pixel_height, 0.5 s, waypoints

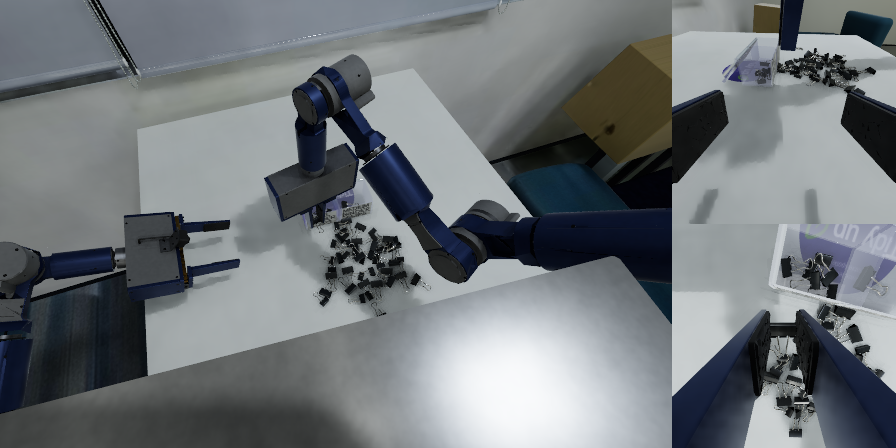R -46 568 363, -4 100 8, 86 0 50, 17. L -219 570 302, 87 35 34, 36 0 -93, 86. Base. Head -14 58. Camera 655, 0 85 52, 100 0 0

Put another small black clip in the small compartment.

R318204087504510503487 L228244085500500500500 B500500500 E500499
